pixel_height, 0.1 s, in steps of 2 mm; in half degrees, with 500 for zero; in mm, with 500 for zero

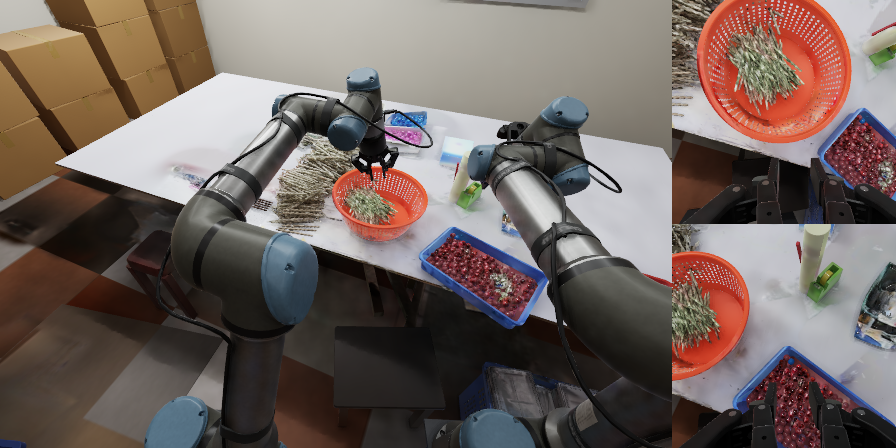R 465 561 711, 0 91 41, 100 3 -5, 34. L 131 557 755, 24 96 17, 97 -23 -3, 34. Camera 1603, 0 72 70, 100 0 0

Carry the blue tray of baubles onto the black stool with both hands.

R518228465483537506499 L378175523
